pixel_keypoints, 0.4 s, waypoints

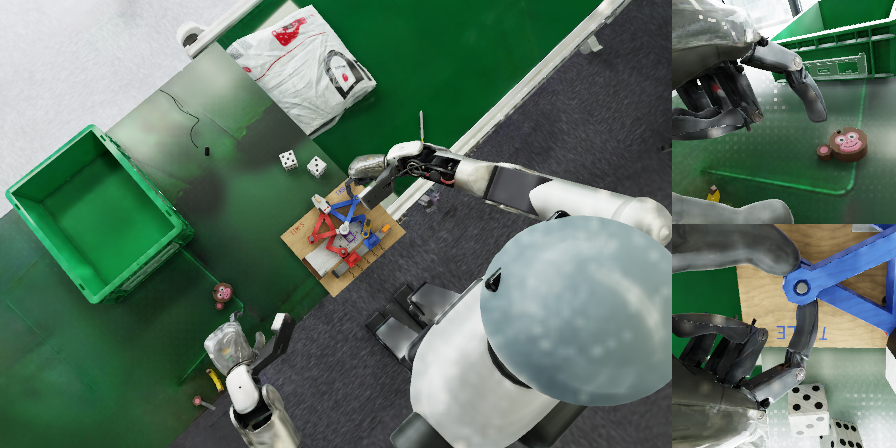R 59 -71 1220, -24 71 66, -92 -38 8, 19, tips 90 103 104, 39 136 132, 15 103 70, -4 109 76, -20 105 68. L -206 247 1062, 2 -7 100, 66 75 4, 55, tips 98 -97 97, 41 -161 135, 15 -102 70, -3 -112 70, -17 -107 70. Camera 1236, -1 -18 -98

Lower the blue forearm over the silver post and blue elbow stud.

R533410506524464506518461505t500500500i500500500 L403678500426672500403634500t500499500i500501500m500500500
